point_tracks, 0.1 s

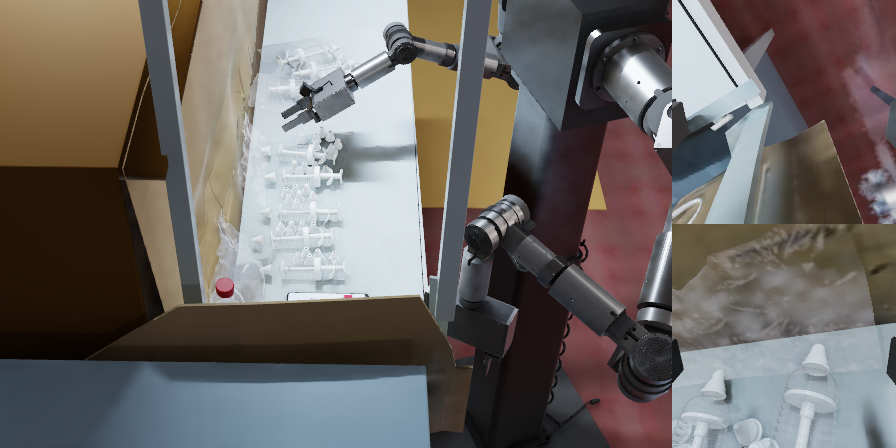R -107 -233 2326, -86 48 17, -6 -42 91, 80. L 221 241 1823, -2 74 68, 87 34 -35, 80. Camera 1548, 0 -72 -69
0: (334.1, 92.8, 2.306)
1: (288.4, 127.3, 2.281)
2: (287.5, 112.6, 2.371)
10: (469.1, 314.9, 1.742)
11: (488.3, 372.5, 1.806)
12: (436.1, 350.3, 1.840)

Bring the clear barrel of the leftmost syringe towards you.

0: (322.1, 92.5, 2.239)
1: (274.0, 126.1, 2.210)
2: (276.2, 116.5, 2.305)
10: (469.1, 315.0, 1.742)
11: (488.3, 372.5, 1.806)
12: (436.1, 350.3, 1.840)
